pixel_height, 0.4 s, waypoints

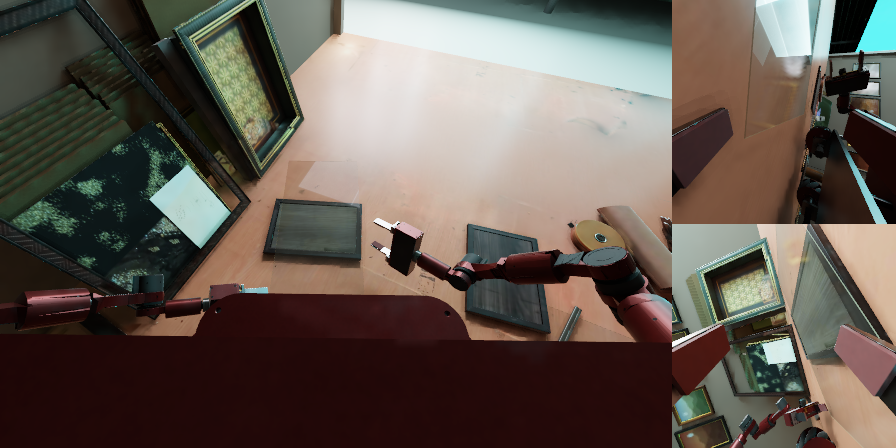R 148 773 488, -71 21 67, 0 95 -30, 92. L -223 839 287, 89 38 25, 37 -92 11, 92. Base. Camera 907, 1 83 56, 100 -1 0

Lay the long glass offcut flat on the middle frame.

R377234134500500500501 L264299055500500501501 B500500500
